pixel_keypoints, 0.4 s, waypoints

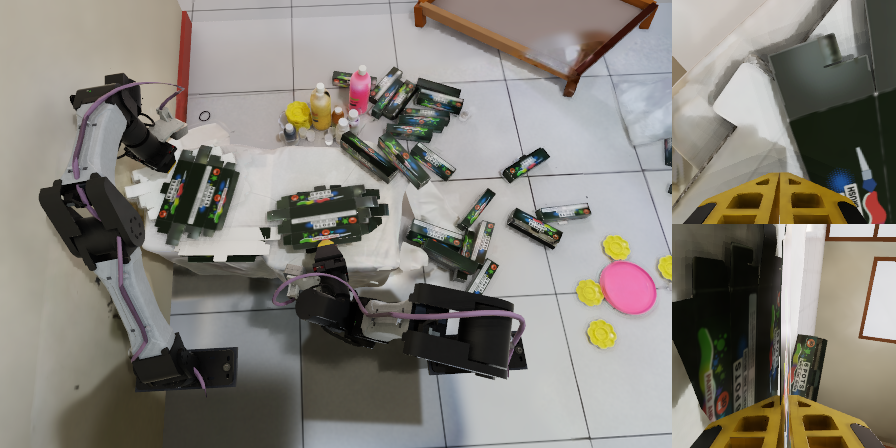R -22 48 830, -18 -80 57, -10 -57 -82, 2. L -410 -139 897, 5 33 94, 88 43 -19, 0. Camera 846, 0 -31 -95

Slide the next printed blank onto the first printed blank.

R502611502500538495500533501 L298371479330415482323409482
